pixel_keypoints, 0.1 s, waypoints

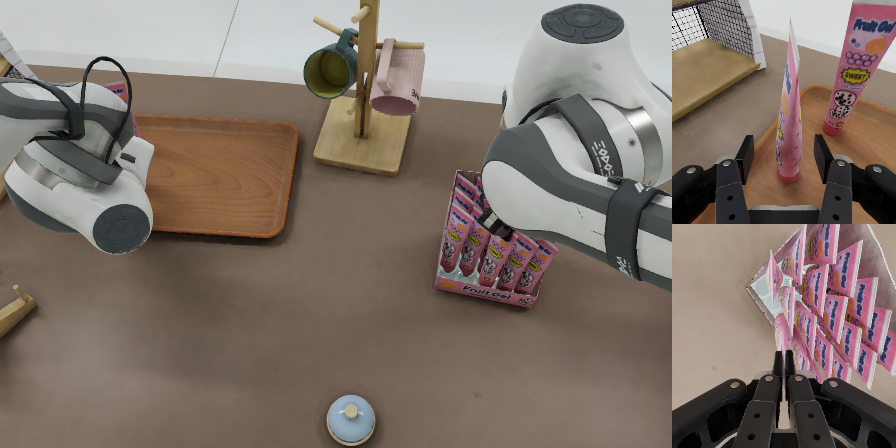R 230 9 819, 3 55 84, 74 -57 35, 5. L -405 -112 1042, -40 -34 85, 88 -39 27, 58. Camera 851, -1 -57 -82

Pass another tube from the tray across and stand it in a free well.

R689430506663518506673505504 L274432507283395503254410510
